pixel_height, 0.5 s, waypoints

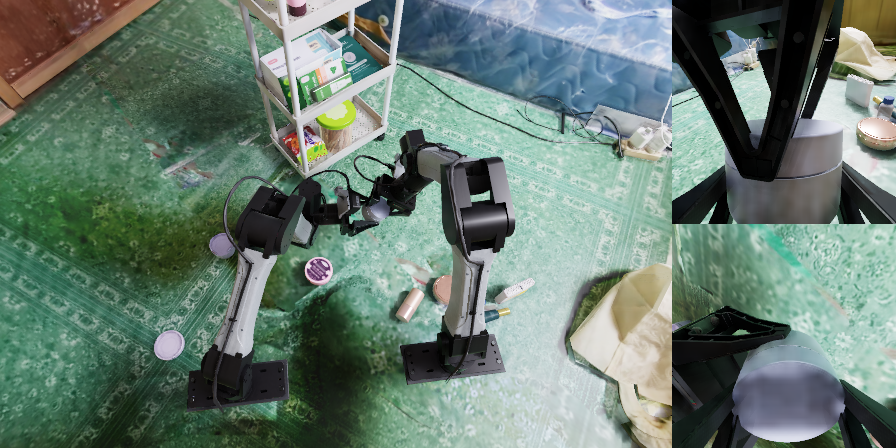R 94 881 522, -48 88 3, 86 48 -18, 64. L 76 908 522, 99 11 11, 10 9 -99, 64. Camera 1070, -2 88 47, 100 2 0

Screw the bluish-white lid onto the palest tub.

R379207189476542502459 L373212163501501500460
